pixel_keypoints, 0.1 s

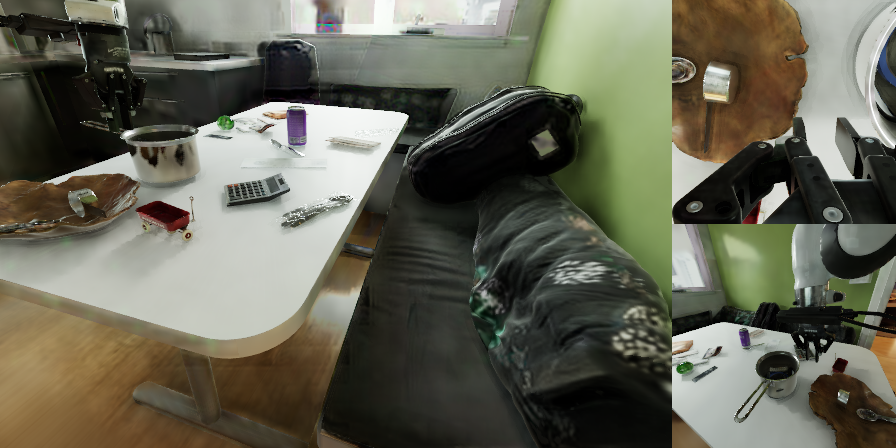R -434 -200 653, -7 91 40, 34 -36 87, 28. Camera 324, 3 -87 -50

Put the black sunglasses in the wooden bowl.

R291254572293348566309347557
